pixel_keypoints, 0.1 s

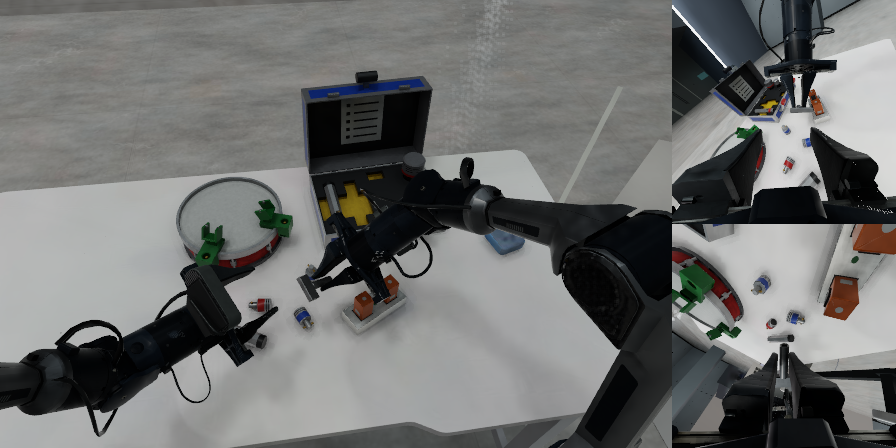R -14 85 719, -66 54 52, 50 84 -23, 12. L -112 96 654, 64 -32 70, 56 82 -14, 60. Camera 723, 2 -65 -76

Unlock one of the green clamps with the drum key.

R546517487486569485492586489 L354666502446645490415568495
